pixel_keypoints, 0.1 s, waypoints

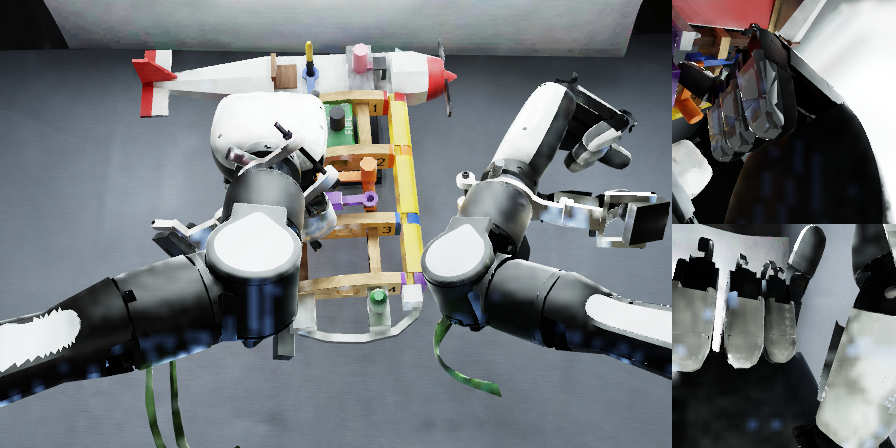R 279 -45 727, 66 27 70, -7 95 -30, 22, tips 38 96 69, 40 50 74, 25 72 4, 40 72 -9, 54 69 -26. L -23 -20 695, 61 26 75, -13 -90 41, 11, tips 31 -87 66, 31 -51 66, 17 -69 6, 31 -69 -8, 46 -70 -20. Camera 745, 0 -44 -90

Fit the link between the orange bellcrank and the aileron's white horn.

R727367499780397500783465498i500502499 L385406498473454498475483504t500500500i500500500
